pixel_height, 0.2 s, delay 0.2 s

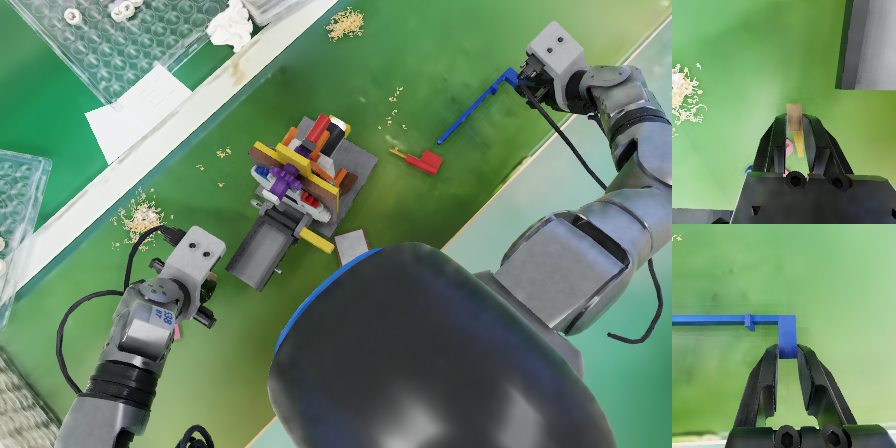R 286 735 357, -39 80 45, 71 -5 70, 16. L -183 731 57, 15 95 26, 86 1 -52, 14. Camera 765, 0 98 19, 100 0 0

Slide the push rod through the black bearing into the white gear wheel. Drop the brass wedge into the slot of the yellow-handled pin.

R521073048503501505484 L202279045502500498486
